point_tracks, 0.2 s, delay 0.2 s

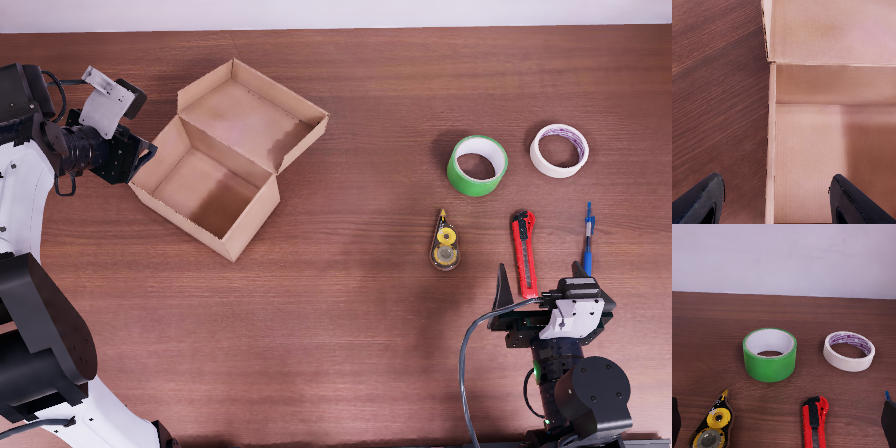R 261 63 750, -3 -86 50, 100 -4 -1, 94. L -292 -119 857, 37 -20 91, 84 50 -23, 50. Camera 897, 0 -36 -93
0: (560.1, 365.4, 0.689)
1: (495.2, 274.7, 0.750)
2: (584.3, 271.5, 0.749)
10: (73.2, 149.3, 0.748)
11: (154.9, 153.8, 0.849)
12: (118.7, 131.6, 0.865)

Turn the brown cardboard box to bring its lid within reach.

10: (69.9, 143.1, 0.746)
11: (151.9, 147.5, 0.847)
12: (116.0, 124.1, 0.861)
